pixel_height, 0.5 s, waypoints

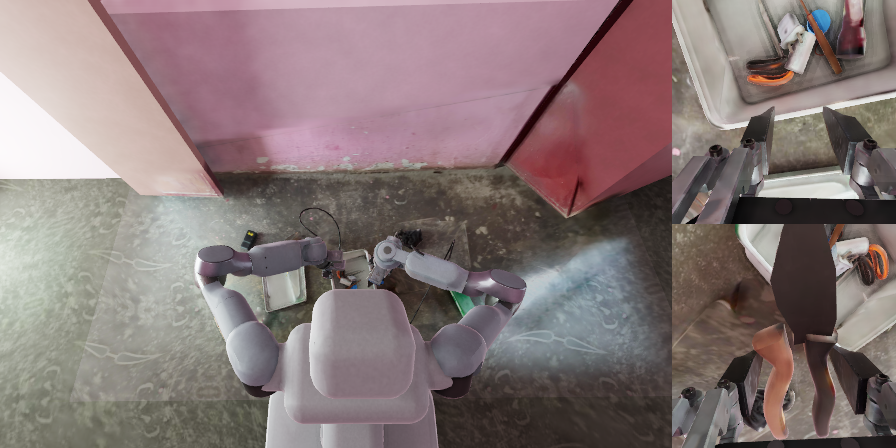R 151 1335 412, 0 99 16, -87 -8 48, 53. L -40 1412 419, 20 98 2, -5 3 -100, 39. Camera 1550, -2 91 42, 100 2 0

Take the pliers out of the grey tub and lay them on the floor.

R394281076506469489460 L341275104487470497476
